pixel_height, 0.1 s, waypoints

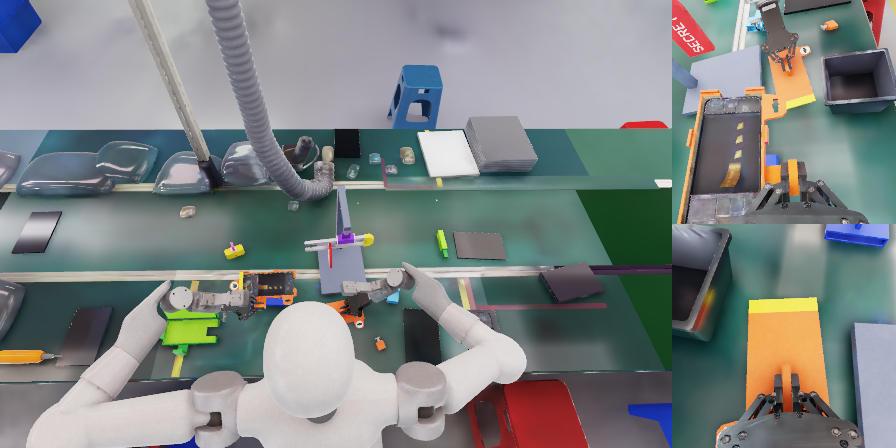R 49 1224 437, -70 70 -15, -21 0 98, 8. L -221 1073 394, 75 64 18, 5 21 -98, 8. Camera 1244, 1 84 55, 100 -2 0

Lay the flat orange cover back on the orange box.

R344307046500500500492 L259306170499500501492
